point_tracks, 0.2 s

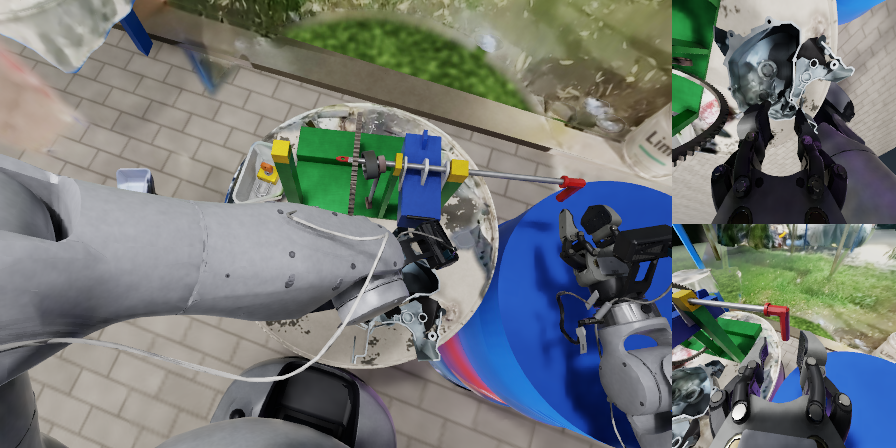R 382 -17 603, -15 -90 41, 99 -13 8, 41. L 84 110 641, 25 24 94, 41 85 -33, 29. Camera 805, 0 -28 -96
0: (612.3, 286.9, 0.555)
1: (560.5, 215.6, 0.601)
2: (596.8, 210.7, 0.606)
10: (375.5, 282.8, 0.528)
11: (393.3, 303.2, 0.633)
12: (379.9, 276.6, 0.649)

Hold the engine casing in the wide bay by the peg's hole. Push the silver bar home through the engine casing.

0: (612.5, 286.9, 0.555)
1: (560.5, 215.5, 0.601)
2: (597.2, 210.6, 0.605)
10: (377.3, 290.8, 0.544)
11: (393.5, 310.4, 0.649)
12: (381.6, 283.1, 0.665)
